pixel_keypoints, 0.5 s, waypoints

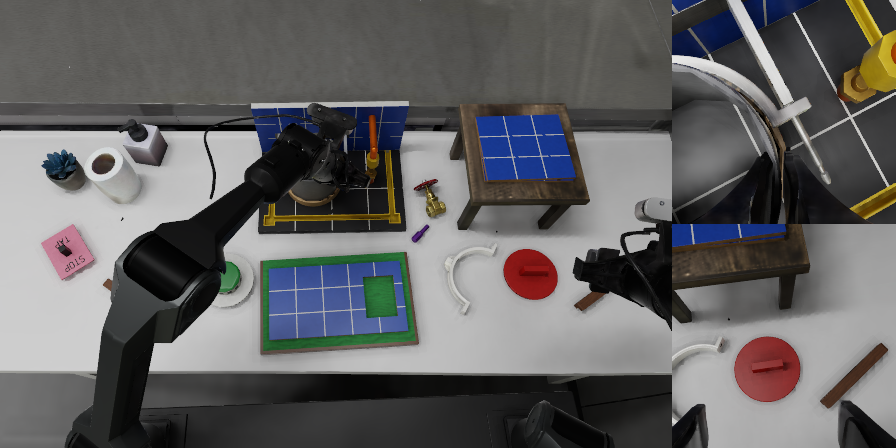R 360 47 603, 9 -20 98, 99 14 -7, 57. L -3 -101 876, 20 1 98, 90 40 -19, 6. Camera 849, 0 -42 -91

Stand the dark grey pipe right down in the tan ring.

R832599517751547511797562518 L483407505507428504489416506
